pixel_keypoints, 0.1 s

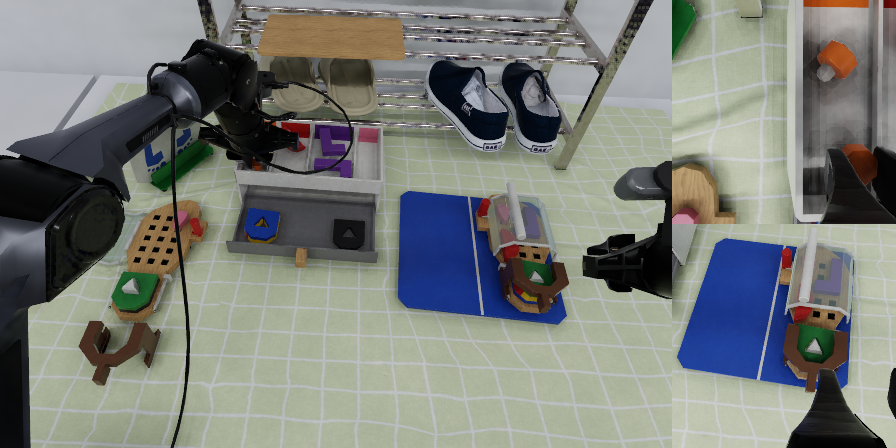R 300 33 470, -4 -2 100, 100 -2 4, 31. L -128 -103 707, 1 33 94, 100 6 -3, 19. Camera 579, 2 -64 -77

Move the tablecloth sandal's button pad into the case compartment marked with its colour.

R867566500751547499800545500 L407345501438407500406405501
